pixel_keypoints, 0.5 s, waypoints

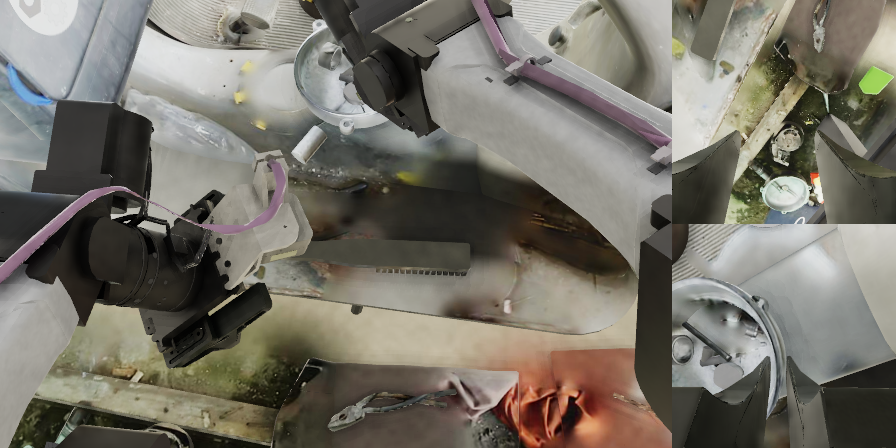R 69 -129 702, 25 -27 93, 81 59 -5, 11. L -101 75 636, 53 19 83, 38 82 -43, 56. Camera 685, -6 -42 -90

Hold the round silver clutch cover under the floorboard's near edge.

R547335515559308514576324515 L282600498403682497374564500
